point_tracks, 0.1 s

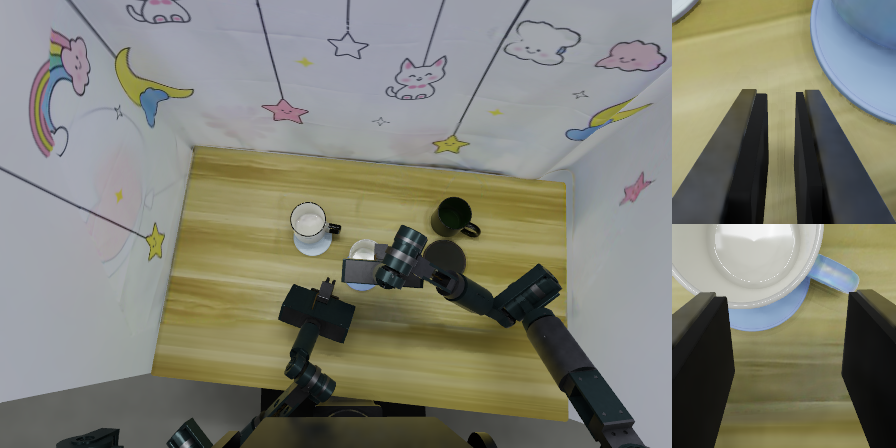R 89 98 1005, 2 5 100, 100 7 -2, 30. L -16 148 1122, 22 -43 88, 94 33 -7, 7. Camera 1170, 0 -23 -97
0: (381.4, 272.5, 0.885)
1: (365.5, 268.6, 1.006)
2: (388.4, 270.4, 1.005)
10: (316.8, 315.0, 1.017)
11: (334.6, 287.2, 1.121)
12: (324.0, 283.4, 1.123)

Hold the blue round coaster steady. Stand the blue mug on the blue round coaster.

0: (382.8, 272.9, 0.886)
1: (366.5, 269.3, 1.006)
2: (389.3, 271.0, 1.005)
10: (315.9, 314.9, 1.017)
11: (333.8, 287.2, 1.122)
12: (323.4, 283.4, 1.123)
